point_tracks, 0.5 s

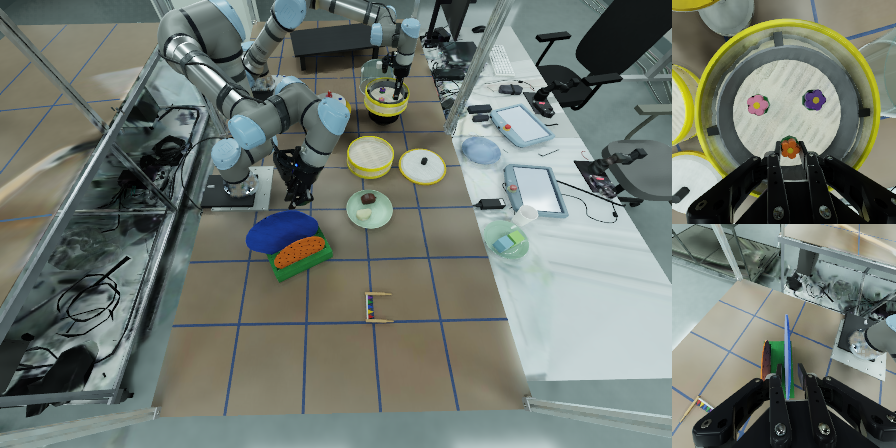R -139 -67 811, -45 61 65, -45 -78 43, 30. L 304 -645 1342, 1 49 87, 24 -85 47, 31. Camera 998, -1 -49 -87
0: (305.0, 172.9, 0.733)
1: (293.5, 208.2, 0.801)
2: (287.3, 196.0, 0.822)
10: (401.3, 72.2, 1.237)
11: (397.1, 92.6, 1.354)
12: (395.7, 98.9, 1.330)

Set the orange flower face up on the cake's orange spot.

0: (305.1, 172.9, 0.733)
1: (293.6, 208.2, 0.801)
2: (287.4, 196.1, 0.822)
10: (403.1, 63.7, 1.202)
11: (398.1, 87.3, 1.312)
12: (397.6, 89.8, 1.302)
